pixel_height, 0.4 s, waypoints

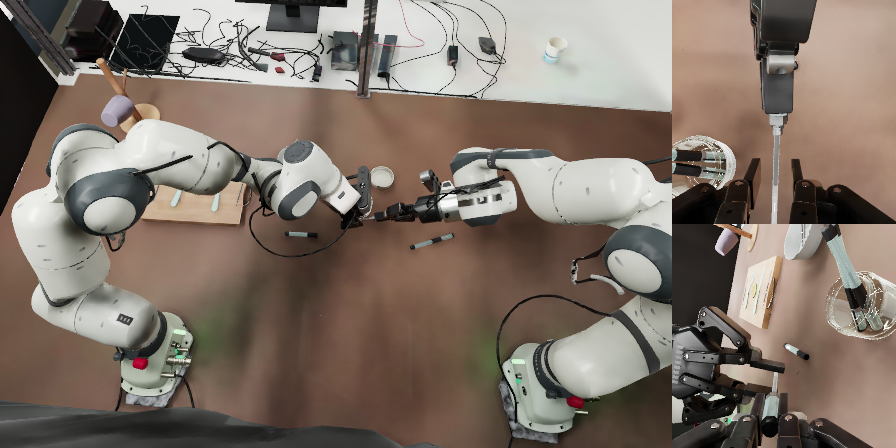R 134 1001 497, -89 45 6, 45 87 20, 14. L 73 1024 501, 44 90 -3, -6 0 -100, 29. Camera 1168, 1 90 43, 100 -1 0

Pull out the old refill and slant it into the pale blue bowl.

R381217167500500500486 L359219143501502500483
